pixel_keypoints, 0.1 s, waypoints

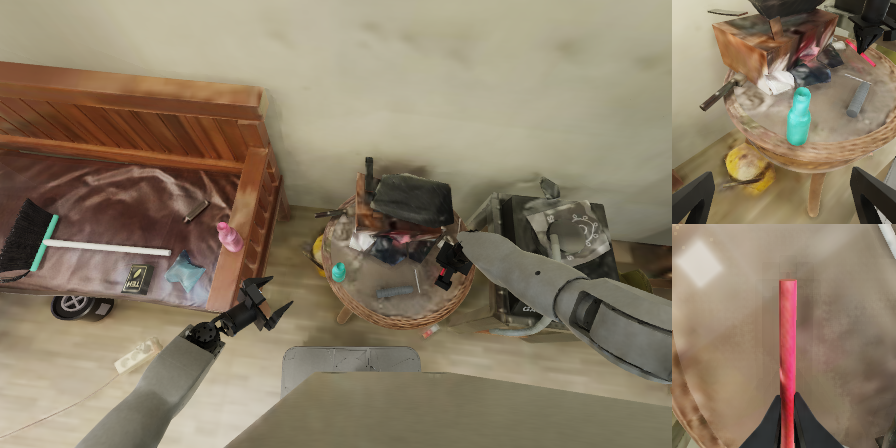R 363 137 1088, 0 38 92, -85 -49 20, 8. L -148 176 866, 70 -39 60, 64 71 -28, 84. Base. Head 0 68. Camera 1115, 0 -37 -93

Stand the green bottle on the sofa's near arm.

R625543481615561484610557483 L415638520464620517442578514 B500500500
